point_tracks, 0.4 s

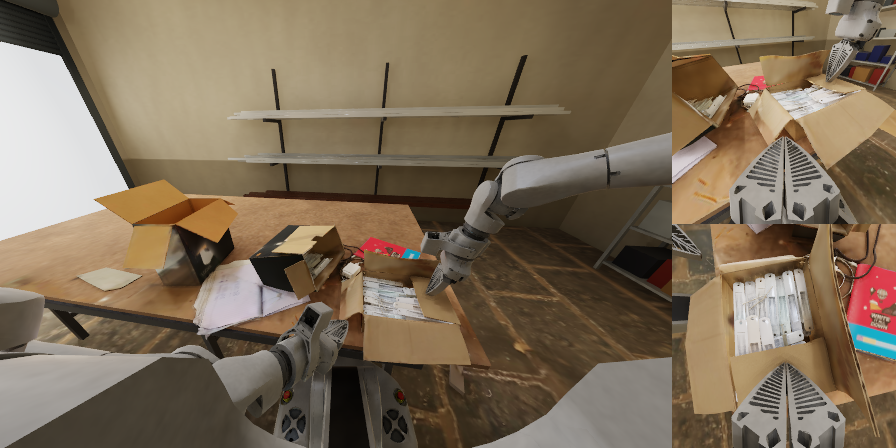R 302 218 603, -16 81 56, 33 -49 81, 0. L 22 281 523, 49 17 86, 80 30 -52, 0. Base. Camera 566, 0 -89 -45
0: (449.0, 266.2, 0.536)
1: (430.5, 294.4, 0.595)
2: (430.1, 289.5, 0.611)
10: (319.6, 340.9, 0.420)
11: (346.9, 327.3, 0.518)
12: (340.9, 323.1, 0.528)
base: (0.000, 0.000, 0.000)

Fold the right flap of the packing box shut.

0: (448.4, 263.6, 0.532)
1: (430.7, 292.5, 0.590)
2: (430.0, 287.5, 0.607)
10: (322.3, 349.3, 0.428)
11: (348.4, 333.6, 0.526)
12: (342.4, 329.7, 0.536)
